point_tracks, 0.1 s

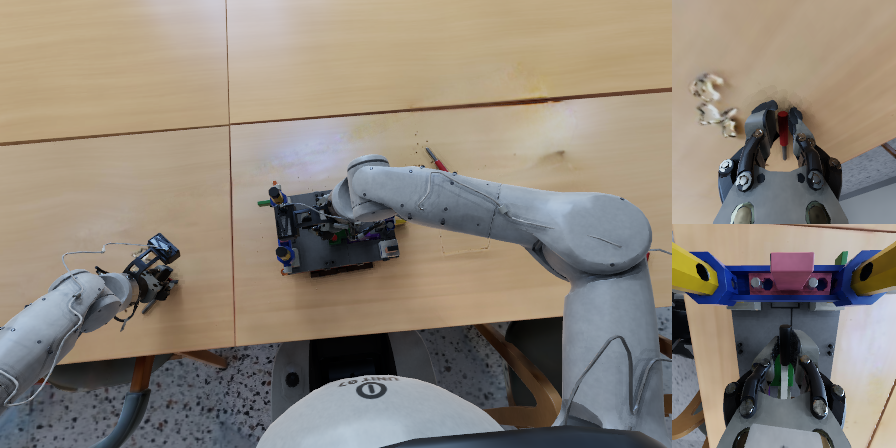R -55 4 797, -49 26 83, -16 -96 21, 15. L -423 143 884, 17 1 99, 78 62 -14, 14. Camera 909, 0 -21 -98
0: (337.7, 210.0, 0.697)
1: (313.1, 232.9, 0.793)
2: (310.8, 218.3, 0.800)
10: (134.5, 288.7, 0.765)
11: (174.0, 284.7, 0.881)
12: (164.6, 276.3, 0.886)

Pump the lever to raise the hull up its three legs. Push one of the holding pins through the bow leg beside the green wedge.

0: (339.8, 213.4, 0.710)
1: (316.5, 232.8, 0.809)
2: (315.2, 224.5, 0.814)
10: (134.4, 288.7, 0.765)
11: (172.1, 283.0, 0.882)
12: (166.4, 278.0, 0.885)
